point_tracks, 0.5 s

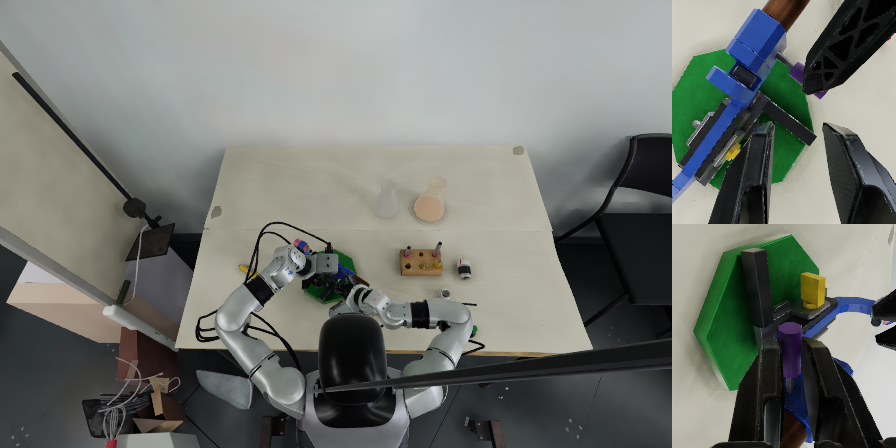R 10 183 1013, -54 -4 84, -51 -77 -37, 11. L -30 151 988, 50 45 74, -1 86 -51, 27. Camera 1053, -3 -53 -85
0: (365.7, 298.5, 0.912)
1: (342.4, 293.1, 1.018)
2: (336.8, 285.3, 1.007)
10: (300.1, 262.9, 0.899)
11: (324.9, 287.4, 0.976)
12: (325.4, 271.3, 1.000)

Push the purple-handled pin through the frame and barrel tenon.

0: (370.1, 293.7, 0.919)
1: (345.2, 287.1, 1.023)
2: (341.7, 282.1, 1.015)
10: (300.2, 262.9, 0.899)
11: (324.9, 287.6, 0.976)
12: (325.5, 271.0, 1.001)
